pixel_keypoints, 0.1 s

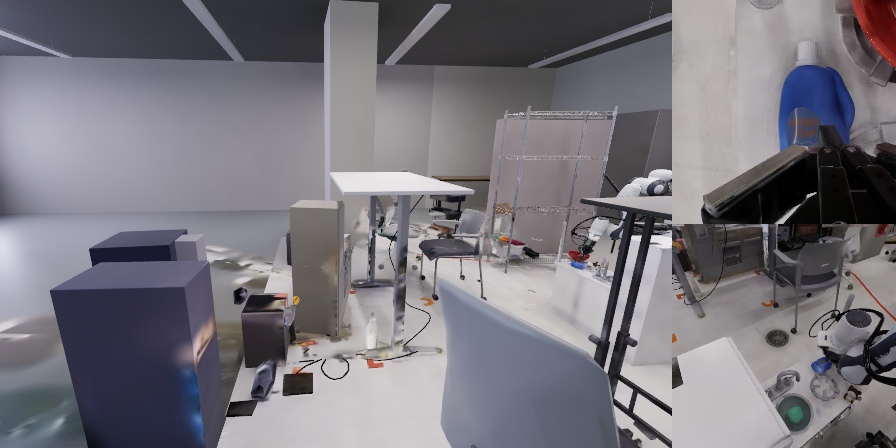R 1997 270 2533, -21 91 37, 97 16 16, 0. Camera 971, 0 -97 -24

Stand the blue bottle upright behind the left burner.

R752531497743550497746551497
